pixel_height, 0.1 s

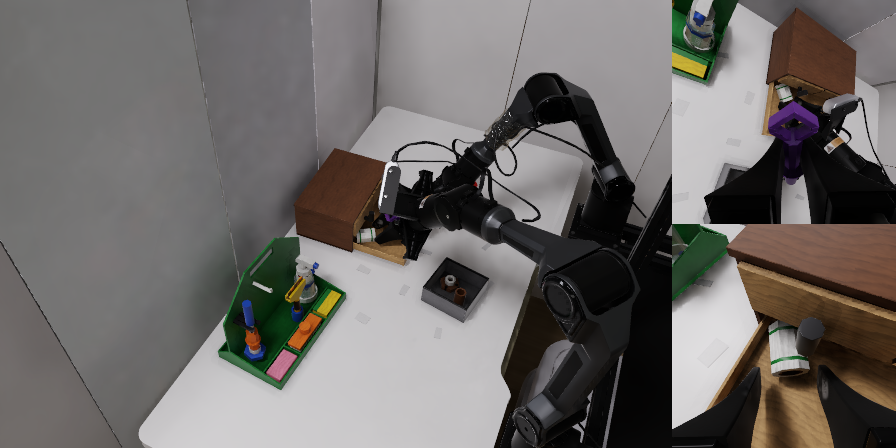R 96 1008 970, -73 68 -3, -4 0 100, 46. L 122 804 808, -31 73 61, 20 -57 79, 13. Camera 1046, 0 71 70, 100 0 0

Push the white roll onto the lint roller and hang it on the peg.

R373232036500501502501 L401219242500500500487
